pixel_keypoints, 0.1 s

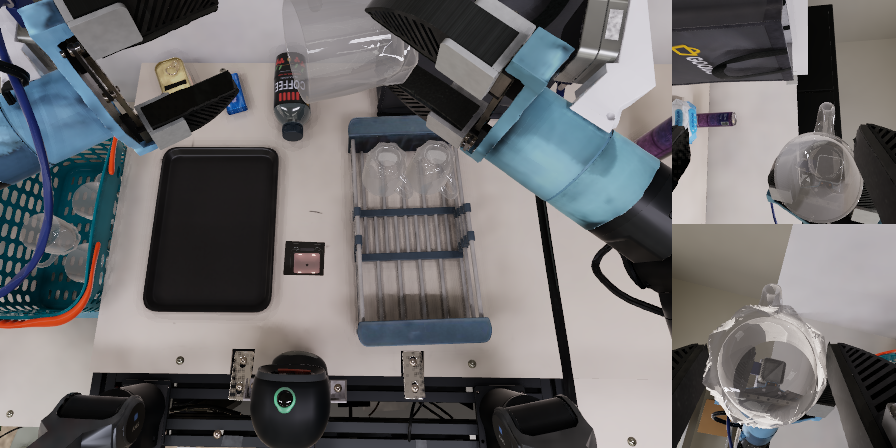R 40 -132 286, -77 -62 17, 15 8 99, 68. L -102 -145 329, 84 -50 21, 10 -25 -96, 93. Camera 832, -1 -28 -96

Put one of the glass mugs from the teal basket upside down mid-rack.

R685390562547245681556283519 L227331648348205754347302665
